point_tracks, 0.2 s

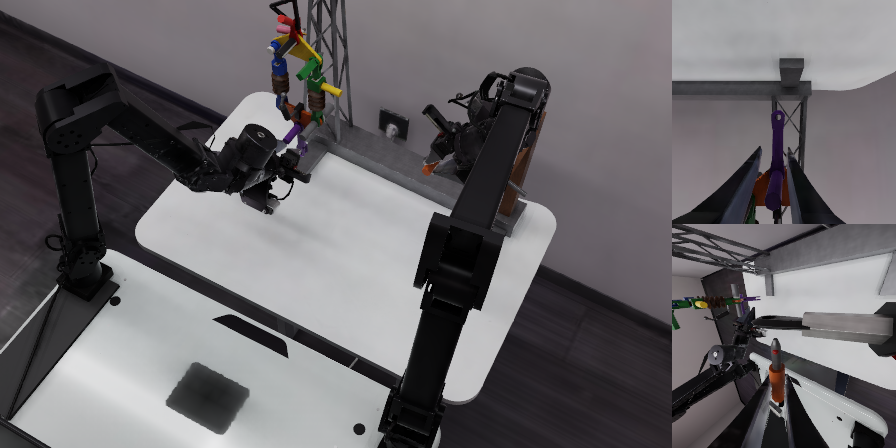R 148 -91 1190, -52 20 83, 67 69 25, 14. L -85 -139 1430, 46 -31 83, -85 -43 30, 29. Camera 1233, 0 -57 -82
0: (484.8, 143.0, 1.090)
1: (425.0, 157.4, 1.185)
2: (439.1, 173.0, 1.194)
10: (255.0, 165.5, 1.330)
11: (279.4, 144.0, 1.437)
12: (301.2, 154.6, 1.422)

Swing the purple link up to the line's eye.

0: (484.8, 143.1, 1.090)
1: (427.9, 160.7, 1.187)
2: (436.2, 169.9, 1.192)
10: (255.5, 164.8, 1.331)
11: (279.5, 143.0, 1.438)
12: (301.8, 153.8, 1.423)
